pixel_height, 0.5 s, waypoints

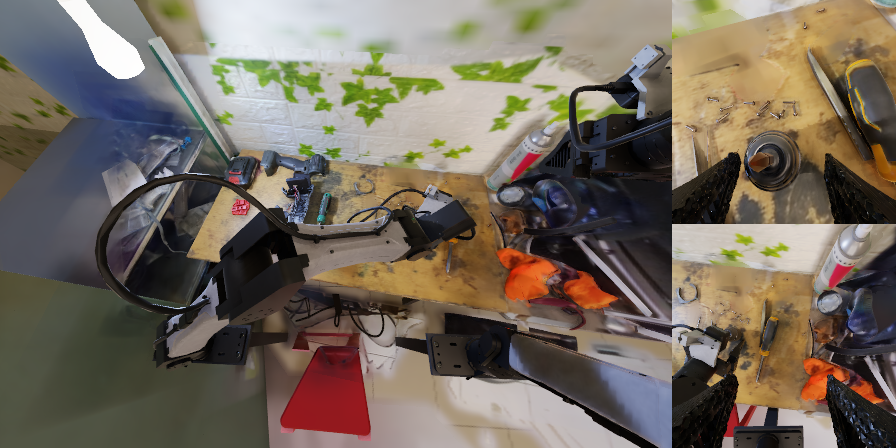R 352 265 227, 2 90 44, 100 1 -7, 71. L 210 521 270, 34 70 62, 86 2 -50, 66. Camera 561, -3 89 45, 100 3 0

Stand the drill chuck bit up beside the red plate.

R572167296500500500499 L418219036497499499501
